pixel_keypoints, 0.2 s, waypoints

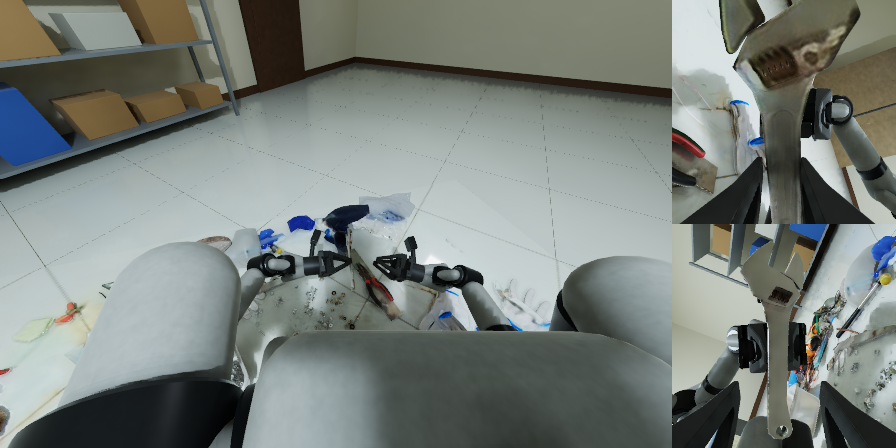R 132 119 665, -96 -26 9, -2 39 92, 49. L 35 117 659, 98 -7 18, 14 -37 -92, 23. Base. Camera 759, 0 -70 -71

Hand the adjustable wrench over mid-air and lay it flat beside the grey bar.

R580573499544553504540559491 L475563501515555514513557483 B500500500
